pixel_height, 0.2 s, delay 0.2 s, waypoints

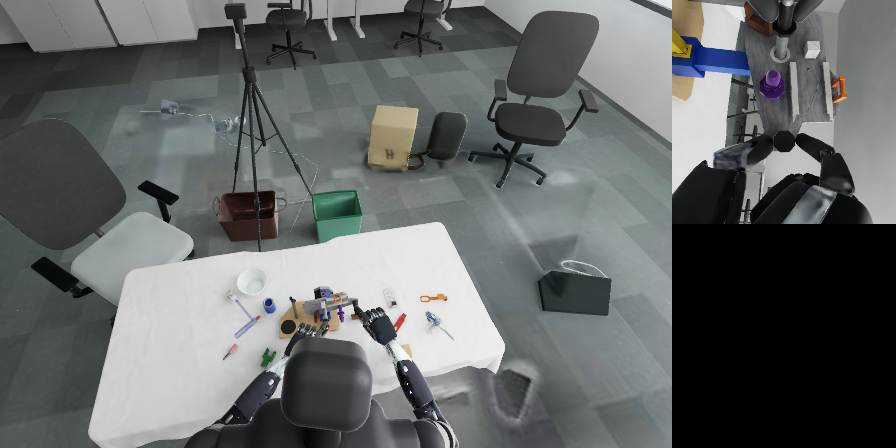R 63 1015 464, -62 -2 79, -7 -99 -8, 21, tips 17 19 127, 21 71 146, 6 38 86, -11 34 83, -29 33 81. L -37 1025 418, 59 -1 81, 1 -100 -3, 11, tips -34 17 128, -32 63 143, -11 34 84, 6 36 82, 22 39 80. Camera 1186, 0 78 63, 100 0 0

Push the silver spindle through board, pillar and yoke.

R357310171499499499507t500500500i500500500 L326325159498498498489t500500500i500501500
